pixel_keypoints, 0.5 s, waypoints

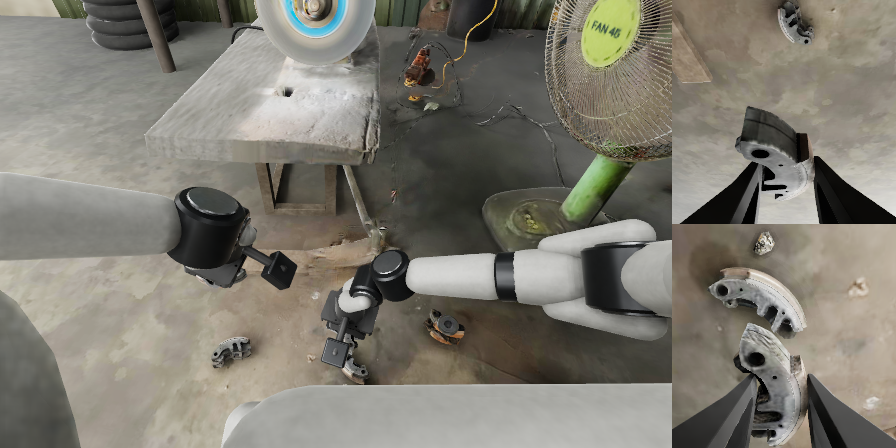R 26 230 704, -1 70 71, -95 -24 22, 32. L -192 82 541, -35 55 76, -24 73 -64, 32. Base. Camera 775, 0 -69 -72

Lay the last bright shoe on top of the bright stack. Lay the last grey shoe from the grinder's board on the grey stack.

R518635473519676489510681465 L392576729383636696384623655
